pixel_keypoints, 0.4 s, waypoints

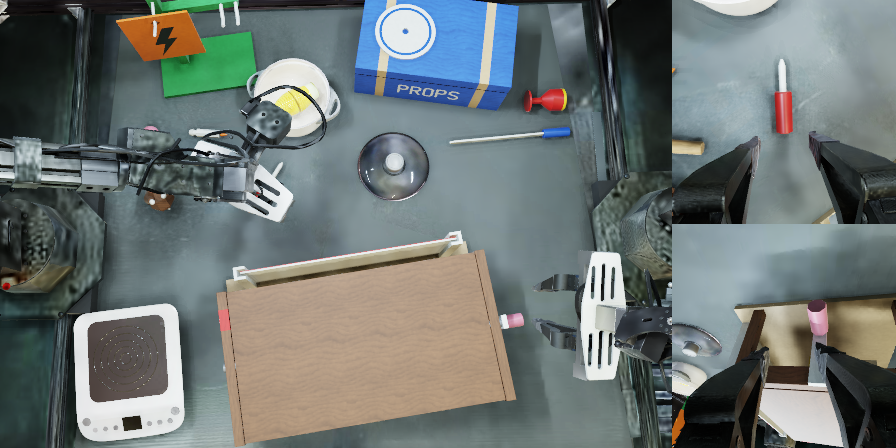R 271 108 817, -33 0 94, -6 100 -2, 35. L -122 -53 923, 14 -2 99, 86 50 -11, 38. Camera 949, -1 -21 -98

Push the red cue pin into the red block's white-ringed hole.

R765652536705602532707656536 L395443500437463500402432500
